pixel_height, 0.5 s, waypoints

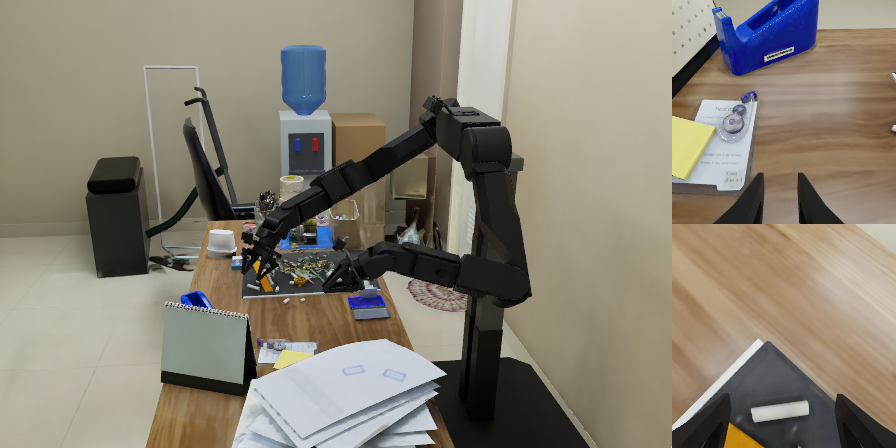R -254 767 1662, -43 77 -47, -76 -3 65, 62. L -23 689 1410, -86 50 -5, -6 -1 100, 20. Camera 824, 0 34 94, 100 0 0

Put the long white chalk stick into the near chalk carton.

R253275053499501498501 L327287135500500500501
